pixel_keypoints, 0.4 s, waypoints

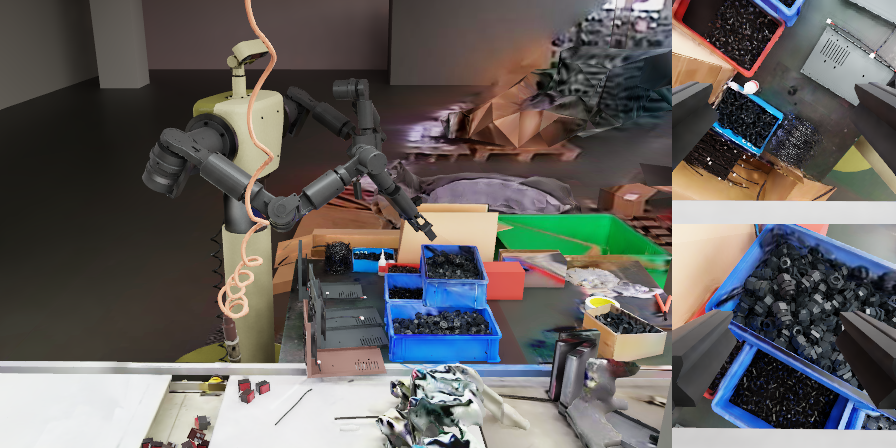R 265 27 1897, 58 63 52, 41 33 -85, 66. L 109 -85 2037, 7 97 23, -84 18 -51, 78. Camera 917, 0 -94 -34

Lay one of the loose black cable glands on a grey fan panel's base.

R583492514591523514607538521 L532406501521465501546458501
